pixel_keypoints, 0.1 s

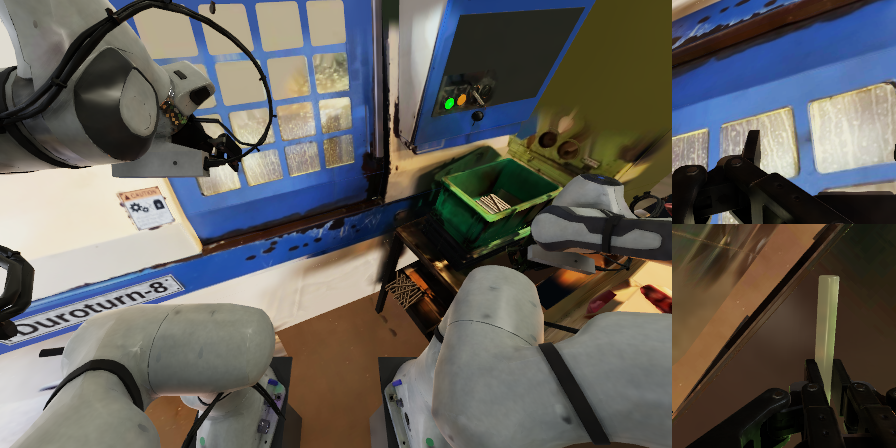R 574 147 765, 0 72 69, -93 -24 26, 12. L -264 -121 534, 2 28 96, -100 1 2, 88. Camera 700, 0 -69 -72

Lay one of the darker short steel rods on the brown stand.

R695534536677571538671567534
